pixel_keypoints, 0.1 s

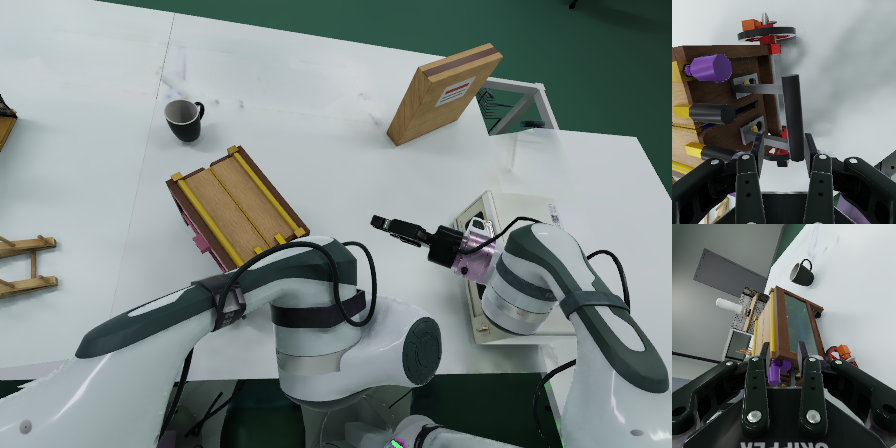R 87 -2 696, -90 -33 28, 24 16 96, 33. L -66 140 660, -47 2 88, 38 91 18, 40. Camera 868, 19 -42 -89

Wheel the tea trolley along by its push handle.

R599529500540495495544502504 L499633522477629520464592515
